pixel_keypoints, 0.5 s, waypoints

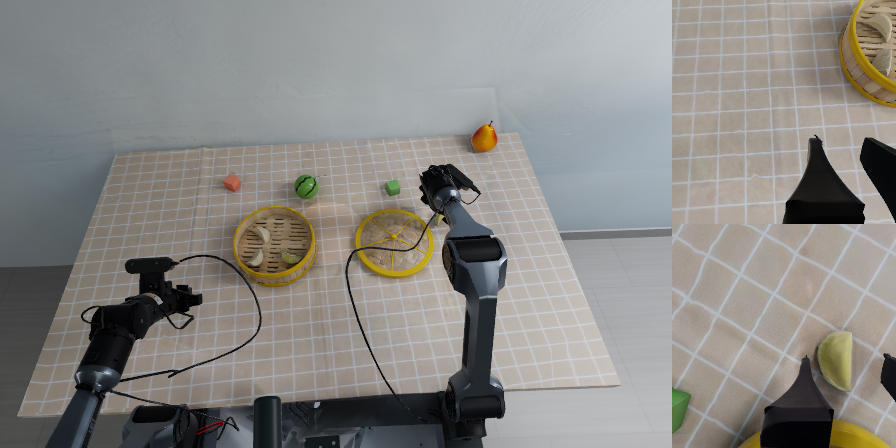R 303 -35 1074, 32 31 89, 59 67 -45, 57. L -340 149 821, 0 -2 100, 100 -4 0, 34. Camera 933, -2 -54 -84

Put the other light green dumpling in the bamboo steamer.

R601467528596478523613501527 L318622500357602500331603500
